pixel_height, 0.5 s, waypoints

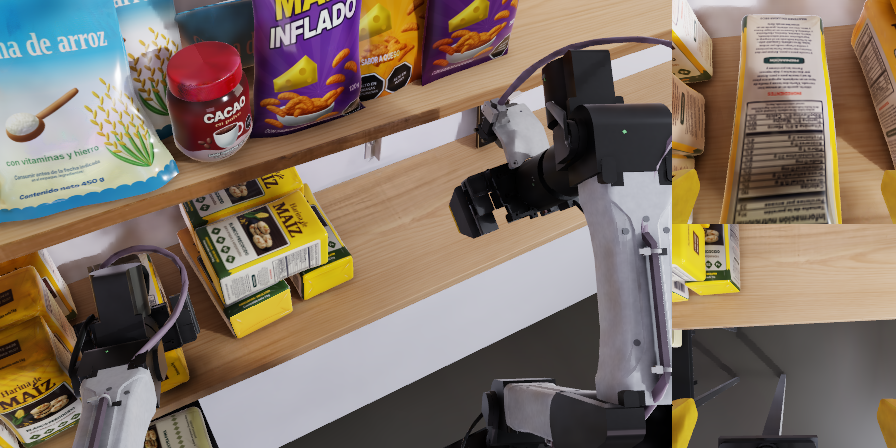R 201 582 498, -21 87 45, 91 1 41, 94. L -275 777 446, -26 71 65, 93 0 37, 94. Camera 915, 0 78 62, 100 0 0

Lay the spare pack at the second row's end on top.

R503201334 L139315093499500499499
